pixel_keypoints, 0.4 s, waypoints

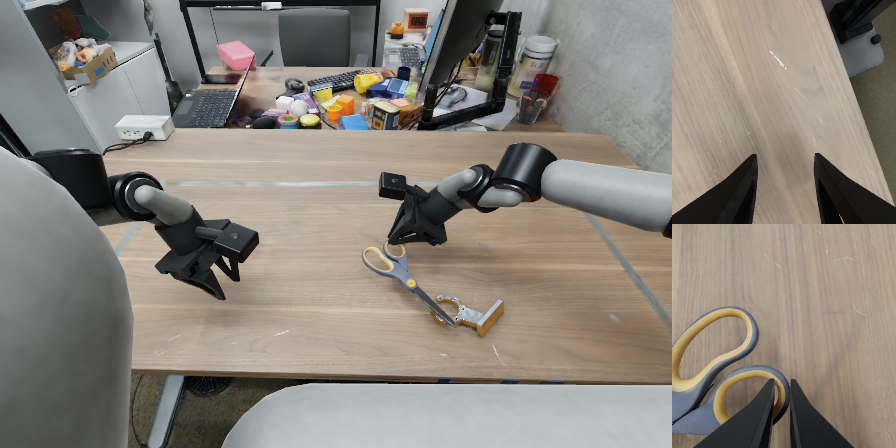R 110 26 624, -58 53 62, 9 -71 70, 10. L -171 95 516, 34 77 54, -38 63 -67, 35. Base. Camera 535, 0 -70 -72

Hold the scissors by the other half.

R579462512534527507534515497 L346505527385609516404578500 B500500501
